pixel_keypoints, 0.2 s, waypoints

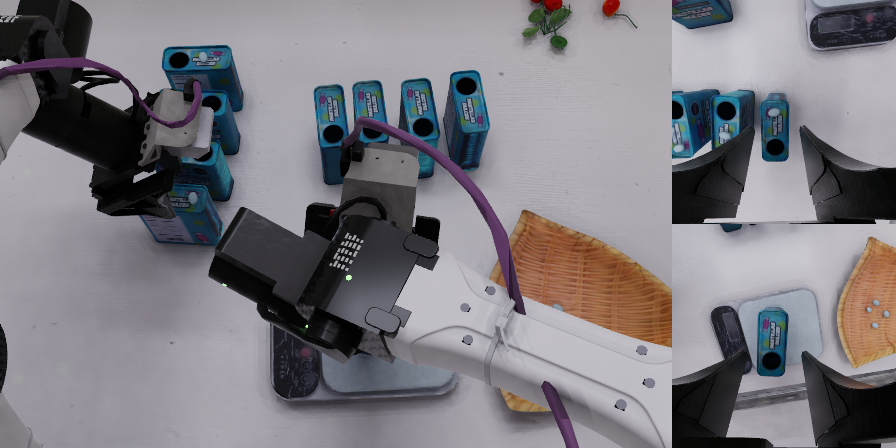R 34 58 729, 18 -22 96, 98 14 -15, 61. L -172 -39 810, 67 33 67, -6 92 -40, 53. Camera 855, -4 -39 -92

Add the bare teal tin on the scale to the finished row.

R512644502491553498578579498 L237376500333488501343402499
